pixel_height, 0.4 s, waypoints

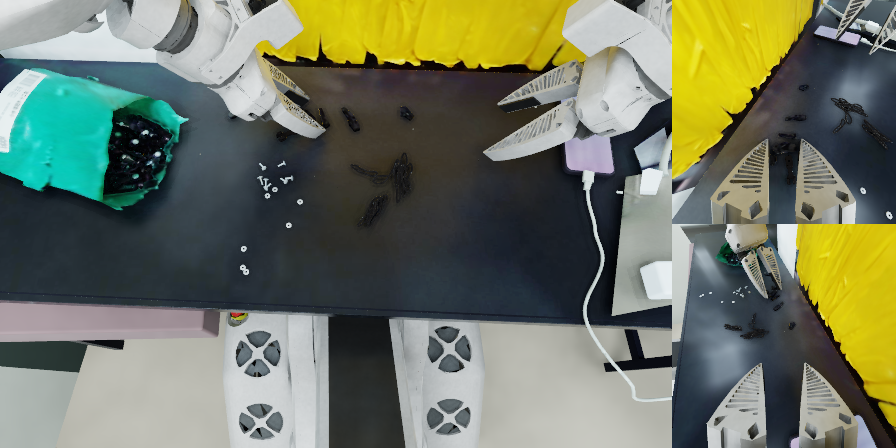R 217 479 324, -46 87 18, 36 0 93, 69. L -47 530 384, 47 86 19, 40 -1 -92, 52. Camera 549, -1 93 37, 100 1 0

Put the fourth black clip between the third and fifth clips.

R504128070500500500499 L307114018500500500490
